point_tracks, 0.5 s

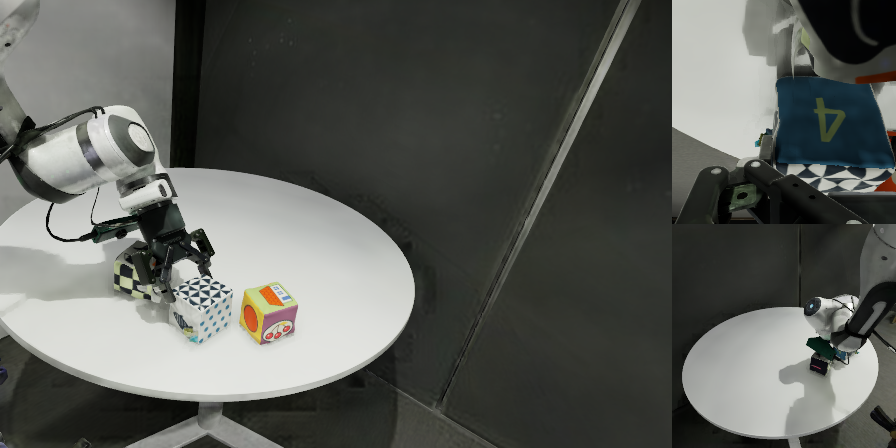R -267 126 737, 35 93 11, 49 -28 83, 85. Camera 540, 22 -88 -42
0: (165.3, 232.0, 0.724)
1: (167.5, 305.1, 0.693)
2: (212.5, 280.9, 0.780)

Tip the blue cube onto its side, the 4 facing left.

0: (156.9, 207.0, 0.713)
1: (158.0, 280.5, 0.681)
2: (206.0, 258.3, 0.770)
